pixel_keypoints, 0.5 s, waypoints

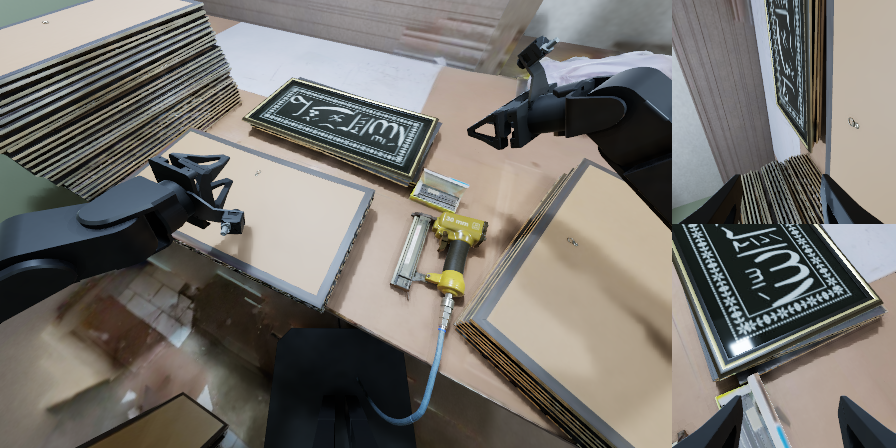R 294 -198 422, -38 -25 89, 82 -54 20, 53. L -196 -92 369, 34 -61 72, -23 69 69, 45. Base. Camera 481, 0 -51 -86

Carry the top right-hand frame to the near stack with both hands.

R706354472628394528652337458 L325479500391446505386395495 B500500500
